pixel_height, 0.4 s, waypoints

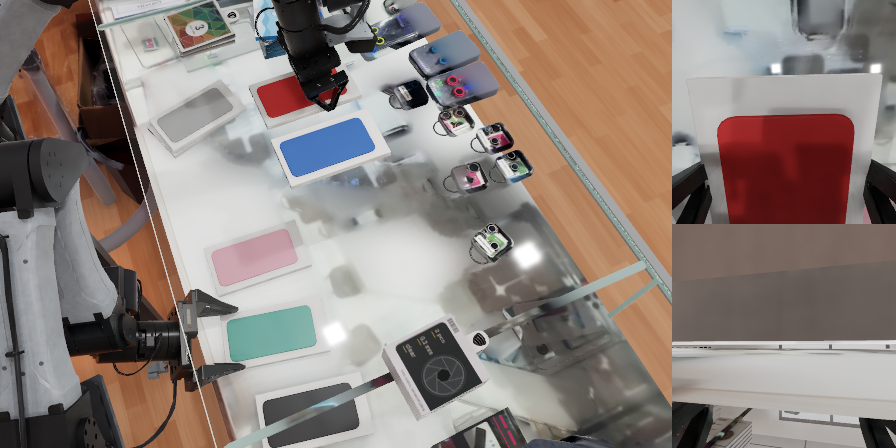R -159 855 249, 87 47 16, -19 0 98, 89. L -27 702 621, 17 98 3, 37 -4 -93, 90. Camera 874, 0 89 46, 100 0 0

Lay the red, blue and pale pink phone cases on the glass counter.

R232339020500500499509 L319083173501500501509
